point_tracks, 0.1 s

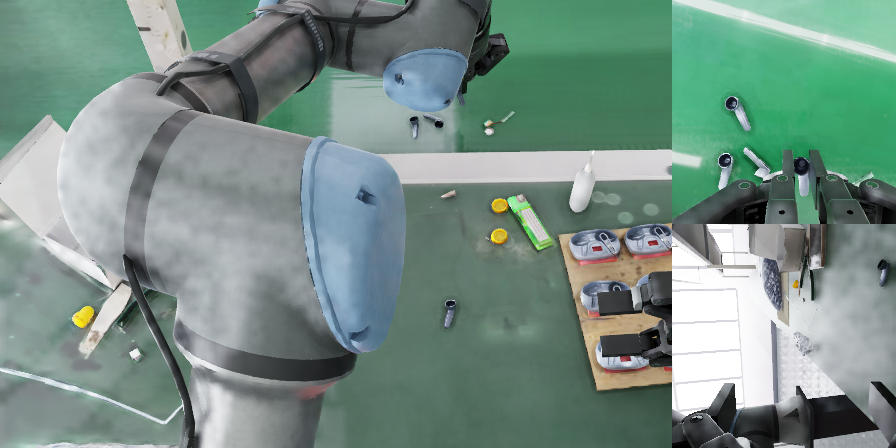R 249 98 780, -96 10 28, 29 53 80, 87. L 161 -187 1100, 12 30 95, 96 -26 -4, 13. Camera 879, -9 -54 -84
0: (734.8, 317.4, 0.747)
1: (595.6, 300.9, 0.737)
2: (599.3, 349.7, 0.823)
10: (457.2, 39.4, 0.987)
11: (467.4, 81.7, 1.100)
12: (443.9, 88.3, 1.101)

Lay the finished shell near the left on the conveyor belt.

0: (734.9, 317.4, 0.747)
1: (595.6, 300.7, 0.737)
2: (599.3, 349.6, 0.823)
10: (457.3, 39.2, 0.998)
11: (460.2, 81.7, 1.113)
12: (445.8, 85.6, 1.113)
